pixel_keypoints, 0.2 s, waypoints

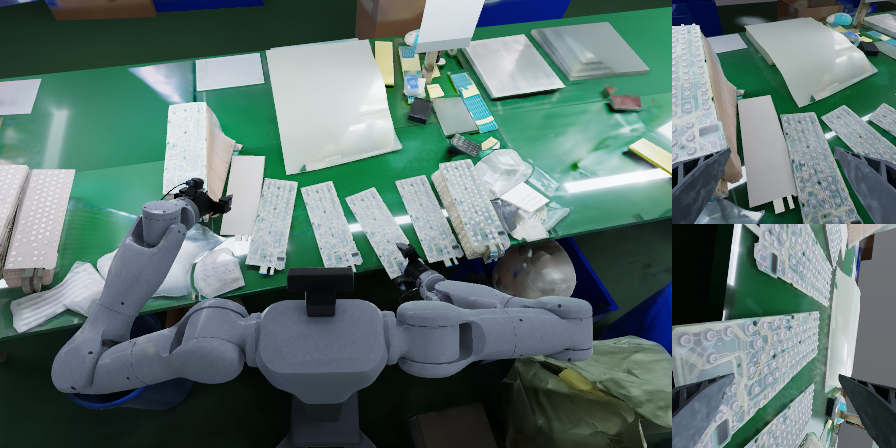R 200 100 1278, -38 -44 81, -19 -82 -54, 81. L -331 -80 1125, 21 -35 91, 97 21 -14, 83. Camera 1216, 2 -51 -86

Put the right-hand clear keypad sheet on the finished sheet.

R591613494569586487569558484
